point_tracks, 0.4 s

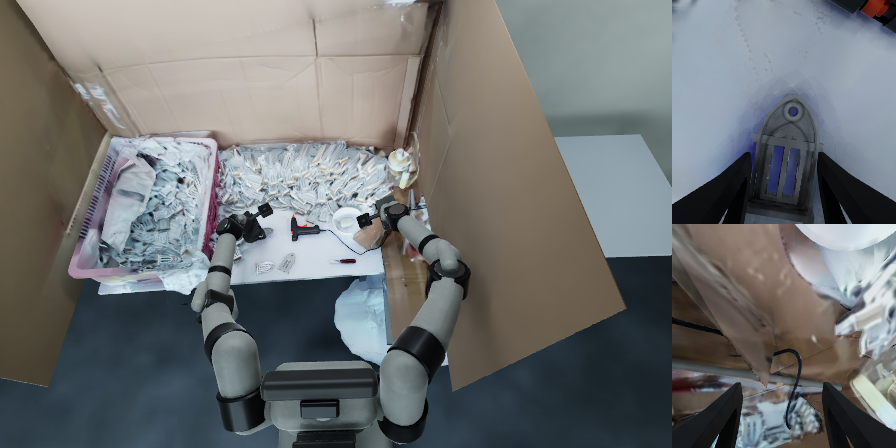R 183 -24 1314, 8 17 98, -32 -93 19, 50. L -278 32 1380, 36 27 89, 53 73 -43, 42. Camera 1228, -2 -51 -86
0: (390.0, 210.0, 1.197)
1: (391.4, 226.4, 1.308)
2: (384.4, 208.0, 1.321)
10: (241.8, 223.9, 1.273)
11: (264.6, 238.9, 1.367)
12: (257.2, 226.5, 1.394)

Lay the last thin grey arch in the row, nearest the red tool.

0: (390.0, 210.0, 1.197)
1: (391.4, 226.5, 1.308)
2: (384.4, 207.9, 1.321)
10: (239.0, 219.7, 1.246)
11: (261.9, 234.4, 1.342)
12: (254.7, 222.7, 1.366)
